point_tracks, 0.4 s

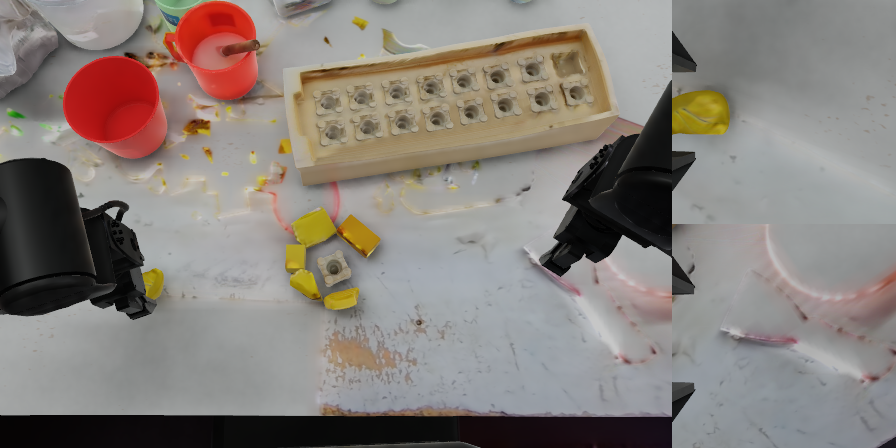R 291 20 742, 1 27 96, -55 80 -21, 65. L -269 80 796, 1 26 96, -33 -91 25, 60. Camera 857, -1 -26 -97
0: (604.9, 212.9, 0.626)
1: (579.5, 213.1, 0.751)
2: (548.3, 266.9, 0.733)
10: (104.8, 265.4, 0.681)
11: (132.1, 255.7, 0.806)
12: (146.3, 310.1, 0.786)

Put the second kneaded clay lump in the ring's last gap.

0: (604.8, 212.9, 0.626)
1: (579.5, 213.0, 0.751)
2: (548.2, 267.0, 0.733)
10: (114.9, 268.7, 0.703)
11: (140.4, 263.0, 0.827)
12: (151.8, 307.1, 0.810)
